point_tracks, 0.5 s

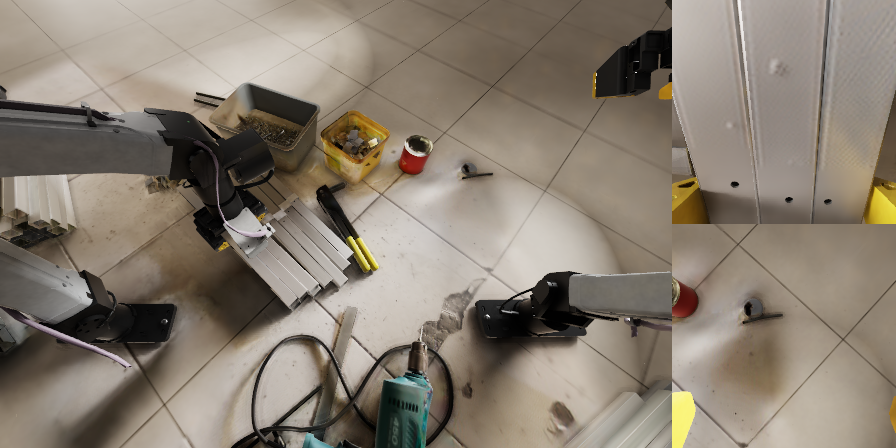R 434 -194 380, 0 -2 100, 100 1 0, 94. L -202 14 554, -5 49 87, -68 62 -39, 68. Camera 552, 2 -47 -88
0: (774.5, 30.3, 0.260)
1: (596.7, 89.3, 0.380)
2: (675.3, 90.5, 0.380)
10: (221.1, 197.9, 0.450)
11: (222.2, 244.2, 0.537)
12: (256.7, 217.8, 0.571)

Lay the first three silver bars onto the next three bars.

0: (774.6, 30.2, 0.260)
1: (596.7, 89.2, 0.380)
2: (675.3, 90.4, 0.380)
10: (222.4, 199.5, 0.453)
11: (231.9, 238.8, 0.549)
12: (250.2, 224.7, 0.567)
